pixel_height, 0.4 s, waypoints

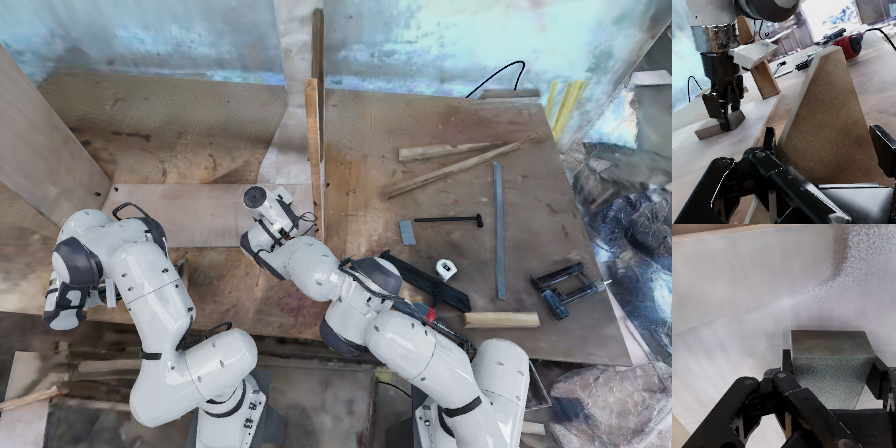R -198 1114 723, 4 93 37, -100 1 9, 55. L -490 1062 472, 98 0 19, 18 38 -91, 73. Camera 1141, 1 84 54, 100 -1 0

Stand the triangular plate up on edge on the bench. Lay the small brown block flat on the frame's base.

R278221026500498501517 L178278080500501501460
